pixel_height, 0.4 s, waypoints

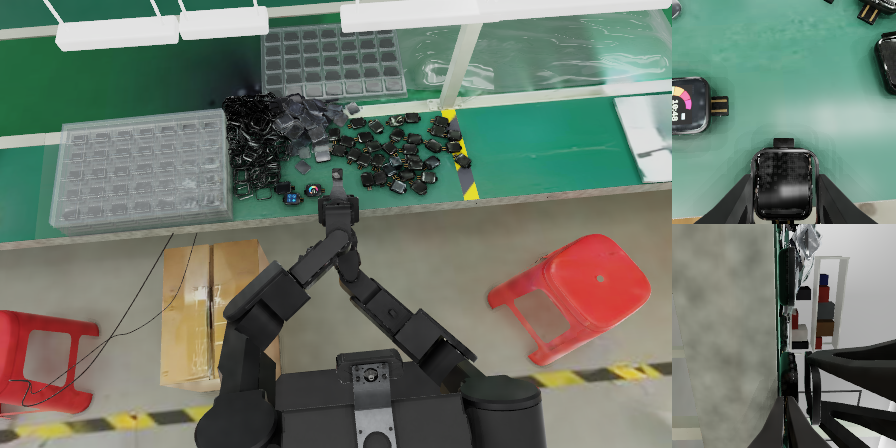R -9 1162 497, -16 0 99, 1 -100 0, 2. L -10 1134 529, 0 80 59, 100 -1 2, 35. Camera 1165, -1 92 38, 100 2 0

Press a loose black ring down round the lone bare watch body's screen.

R339218003500500500498 L338204025500500500496
